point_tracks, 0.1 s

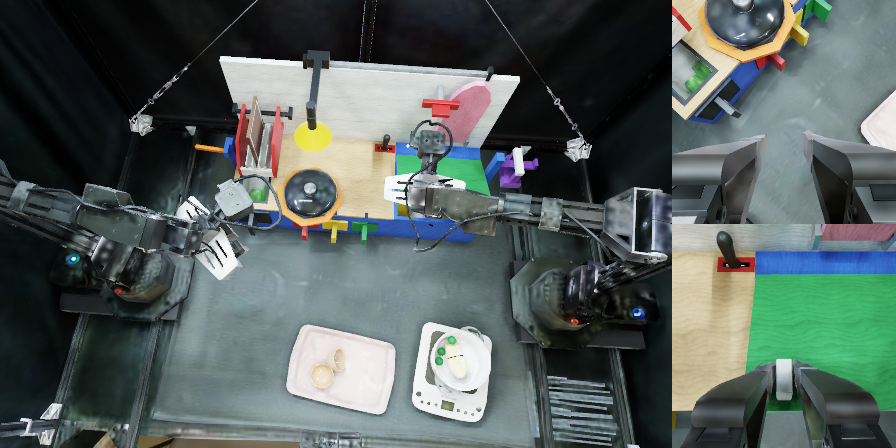R 171 -77 901, 5 -20 98, 100 8 -3, 12. L -184 37 797, 38 10 92, 59 75 -32, 25. Camera 990, 1 -38 -93
0: (424.9, 195.4, 0.784)
1: (408.6, 187.0, 0.902)
2: (423.7, 188.2, 0.901)
10: (194.6, 239.9, 0.686)
11: (244.4, 253.0, 0.789)
12: (232.1, 234.7, 0.804)

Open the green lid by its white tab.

0: (432.8, 152.4, 0.749)
1: (415.8, 156.1, 0.869)
2: (425.6, 156.8, 0.869)
10: (197.2, 242.7, 0.693)
11: (245.0, 255.8, 0.798)
12: (232.6, 237.0, 0.812)
